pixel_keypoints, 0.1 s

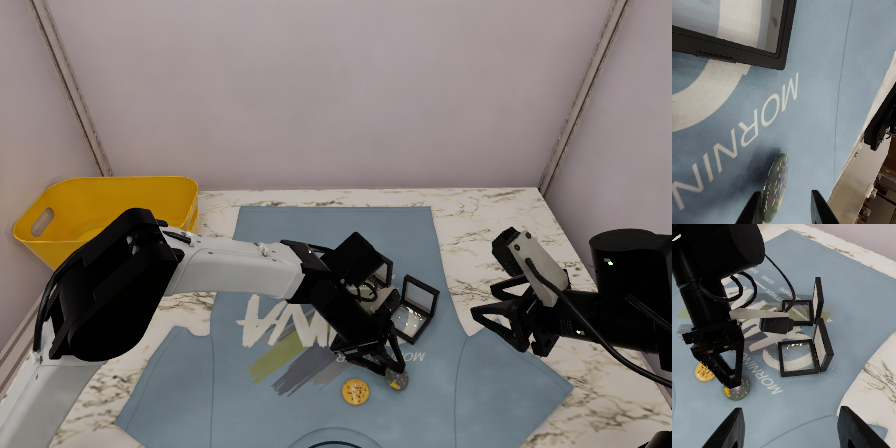R 215 109 570, -62 1 78, 69 -46 56, 54. L 90 230 670, 63 74 24, 67 -36 -65, 29. Camera 642, 1 -77 -64

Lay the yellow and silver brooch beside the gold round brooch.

R747637500639640498666594502 L508634499567705496543712501
